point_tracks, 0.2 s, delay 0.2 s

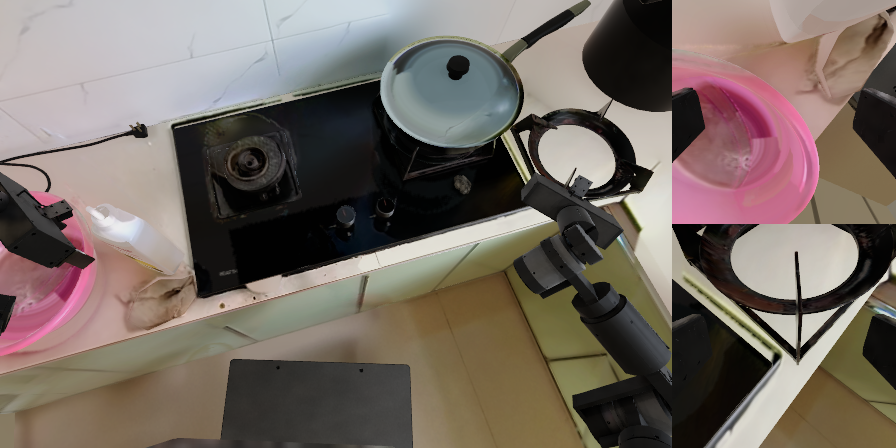R 464 -63 809, 39 -31 87, 82 54 -18, 86. L -470 35 693, 3 40 92, 72 63 -29, 86. Camera 832, -2 -37 -93
0: (568.5, 209.3, 0.705)
1: (538.0, 179.8, 0.818)
2: (585.7, 207.0, 0.799)
10: (16.8, 215.6, 0.583)
11: (85.7, 263.5, 0.677)
12: (54.3, 225.0, 0.708)

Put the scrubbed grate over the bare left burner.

0: (569.5, 207.0, 0.711)
1: (543.1, 174.5, 0.820)
2: (592.6, 199.7, 0.796)
10: (16.8, 215.5, 0.583)
11: (85.8, 263.5, 0.677)
12: (54.3, 224.9, 0.708)
